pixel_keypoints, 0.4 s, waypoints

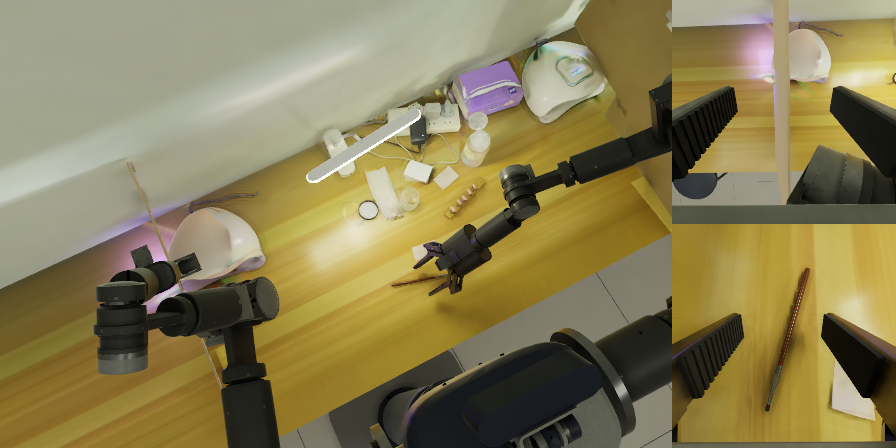R 214 135 1423, -50 49 71, -46 -85 27, 66. L -301 91 1028, -14 3 99, 91 -40 14, 75. Camera 1429, -1 -30 -95

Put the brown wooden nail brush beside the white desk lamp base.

R619548501591593505582570497 L319584500356561500305594500
